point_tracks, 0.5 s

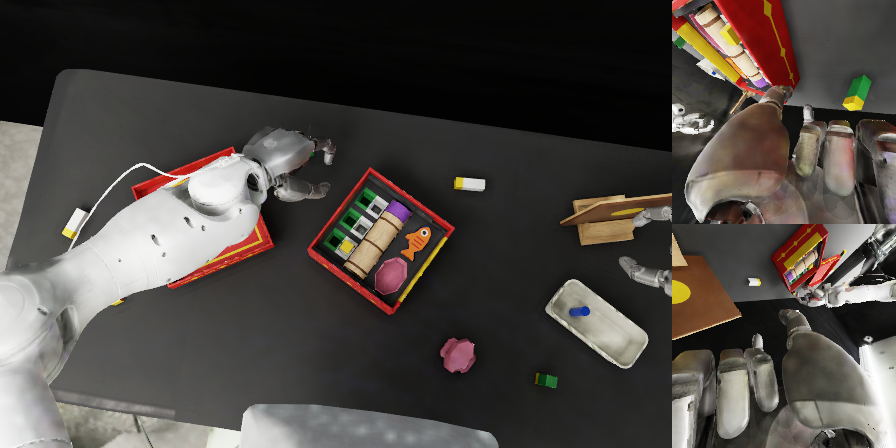R 408 28 801, -59 -11 80, -41 90 -18, 47, tips -54 -66 198, -50 -123 198, -26 -77 96, -8 -80 90, 10 -87 79. L -18 -84 979, 50 22 84, 8 -98 21, 32, tips -48 75 194, -46 115 194, -25 79 99, -6 81 93, 14 87 84. Camera 1030, 0 -19 -98
0: (735.9, 258.1, 0.704)
1: (643.7, 222.5, 0.806)
2: (628.2, 266.8, 0.795)
3: (-0.054, -0.066, 0.198)
4: (-0.050, -0.123, 0.198)
5: (-0.026, -0.077, 0.096)
6: (-0.008, -0.080, 0.090)
7: (0.010, -0.087, 0.079)
10: (283.5, 150.3, 0.879)
11: (326.4, 158.8, 0.984)
12: (323.8, 188.5, 0.974)
13: (-0.048, 0.075, 0.194)
14: (-0.046, 0.115, 0.194)
15: (-0.025, 0.079, 0.099)
16: (-0.006, 0.081, 0.093)
17: (0.014, 0.087, 0.084)

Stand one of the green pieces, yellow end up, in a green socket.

0: (736.2, 258.2, 0.704)
1: (644.1, 221.9, 0.806)
2: (628.1, 267.4, 0.794)
3: (-0.053, -0.067, 0.198)
10: (273.0, 122.2, 0.892)
11: (303.2, 125.6, 1.008)
12: (309.2, 155.4, 0.998)
13: (-0.048, 0.076, 0.194)
